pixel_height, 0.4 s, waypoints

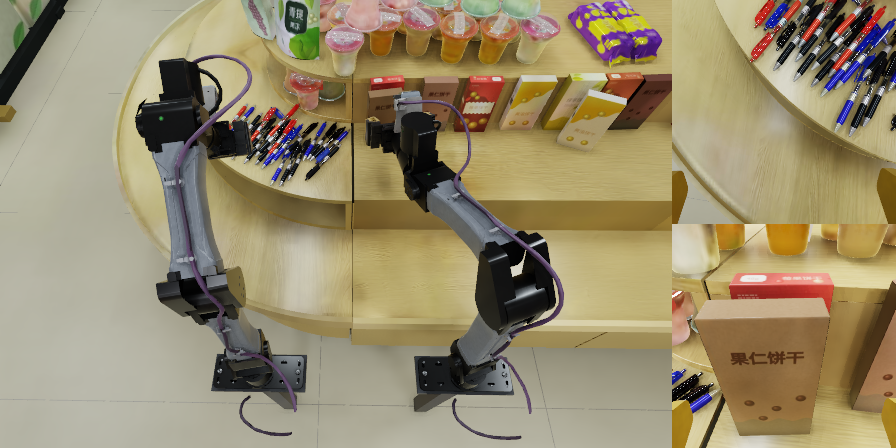R 123 660 662, -12 23 97, 99 0 12, 93. L -251 593 530, -9 83 56, 99 0 15, 92. Camera 944, -2 86 51, 100 2 0

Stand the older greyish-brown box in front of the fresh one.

R384104274501501500501 L215146352500500500501
